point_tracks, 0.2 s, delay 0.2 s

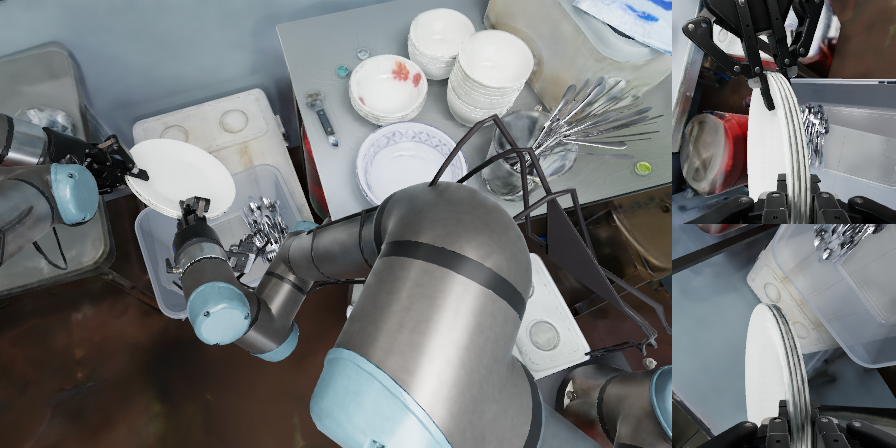R -282 -24 800, -43 -48 77, -39 86 32, 18. L -365 -84 792, 51 16 84, -71 64 31, 18. Camera 756, 0 -39 -92
0: (196.2, 244.2, 0.708)
1: (187.4, 202.0, 0.794)
2: (181.8, 219.9, 0.806)
10: (70.0, 159.5, 0.691)
11: (131.7, 185.2, 0.798)
12: (143.4, 171.4, 0.786)

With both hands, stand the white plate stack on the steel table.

0: (198.4, 213.3, 0.667)
1: (189.8, 175.6, 0.756)
2: (189.0, 186.1, 0.765)
10: (60.6, 143.1, 0.668)
11: (135.8, 158.5, 0.764)
12: (139.9, 149.8, 0.754)
